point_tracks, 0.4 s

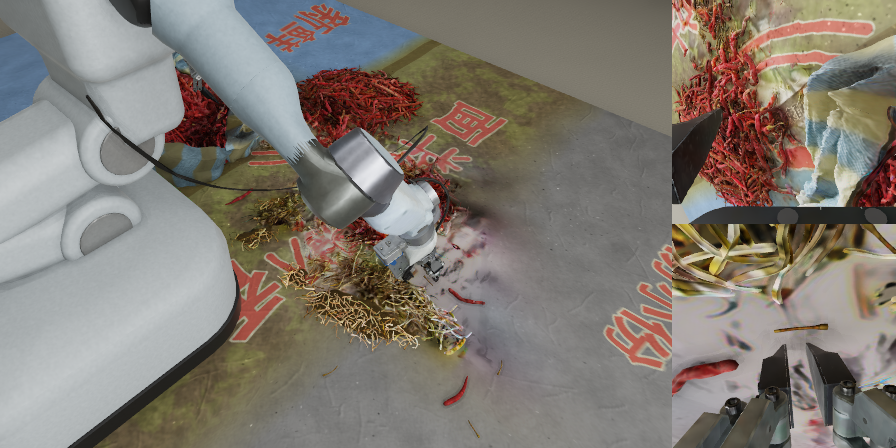R 228 123 1243, 32 51 80, -50 -62 60, 14. L -277 -353 1440, 58 57 58, -81 50 32, 101. Camera 990, 0 -70 -72
0: (424.0, 252.9, 1.148)
1: (438.6, 282.0, 1.233)
2: (429.6, 272.1, 1.254)
10: (200.8, 59.2, 1.371)
11: (216.7, 105.5, 1.460)
12: (250.2, 79.6, 1.421)

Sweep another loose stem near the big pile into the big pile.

0: (412.5, 258.8, 1.139)
1: (427.9, 287.9, 1.224)
2: (418.9, 277.7, 1.245)
10: (200.8, 59.2, 1.371)
11: (216.6, 105.5, 1.460)
12: (250.2, 79.5, 1.421)
